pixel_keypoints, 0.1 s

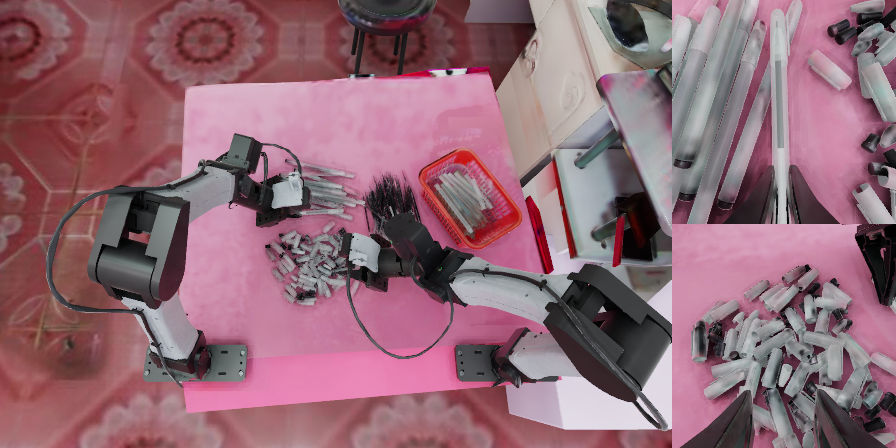R 17 83 817, -81 9 58, 13 -94 33, 36. L -90 -27 904, 63 25 74, 2 94 -34, 9. Camera 862, 1 -33 -94

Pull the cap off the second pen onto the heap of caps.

R560557500506582499510539501 L419458497459488499460476495
